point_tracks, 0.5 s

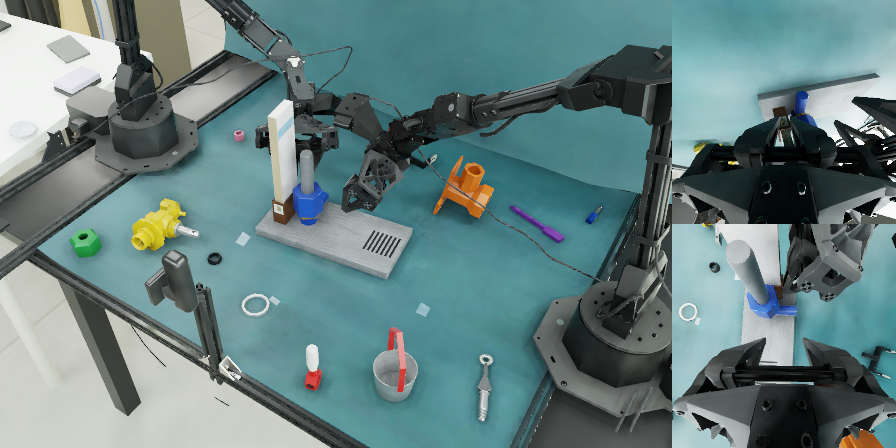R 30 -58 1104, -54 44 72, 38 -63 67, 64. L -67 -78 1156, 5 96 26, 87 9 -49, 15. Camera 796, 0 -73 -69
0: (395.4, 154.7, 1.018)
1: (344.2, 205.4, 1.076)
2: (362.0, 176.3, 1.133)
10: (294.6, 114.1, 1.124)
11: (307.1, 181.5, 1.147)
12: (290.8, 180.4, 1.164)

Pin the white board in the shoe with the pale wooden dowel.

0: (395.5, 154.8, 1.018)
1: (344.1, 205.8, 1.075)
2: (362.1, 176.2, 1.133)
10: (299.1, 109.2, 1.137)
11: (310.2, 176.0, 1.161)
12: (295.1, 174.9, 1.177)
